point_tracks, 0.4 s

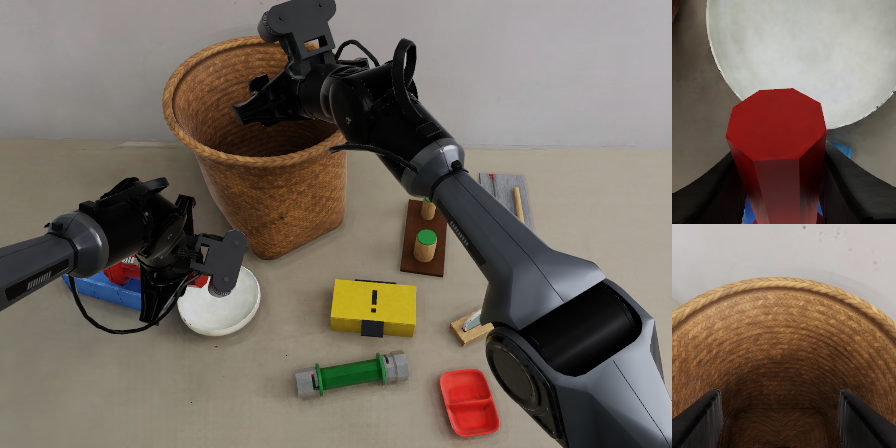R -68 -170 690, -47 -27 84, 85 -41 34, 60. L -212 65 767, -9 32 94, -20 92 -33, 34. Camera 723, 0 -63 -78
0: (324.4, 92.0, 0.588)
1: (250.8, 95.7, 0.676)
2: (308.4, 74.1, 0.703)
10: (161.7, 247.2, 0.653)
11: (173.9, 291.2, 0.758)
12: (185.5, 253.4, 0.776)

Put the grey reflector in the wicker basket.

0: (326.6, 90.5, 0.587)
1: (251.2, 91.5, 0.673)
2: (309.6, 69.7, 0.700)
10: (138.8, 233.6, 0.648)
11: (174.7, 270.1, 0.757)
12: (178.0, 255.8, 0.763)
